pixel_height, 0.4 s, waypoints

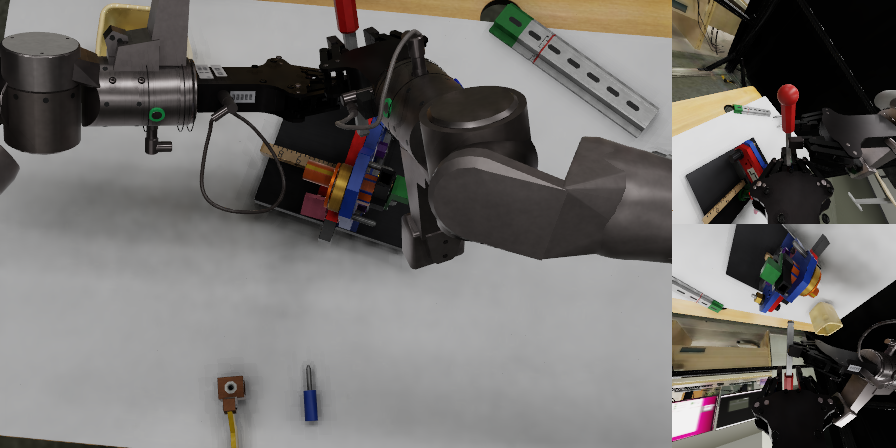R 16 832 328, -28 74 61, -95 -12 -30, 25. L 12 868 301, 96 27 10, 27 -74 -61, 8. Camera 1087, 0 98 20, 100 0 0

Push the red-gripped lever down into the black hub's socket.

R365058285501499499501 L350089219500500500492
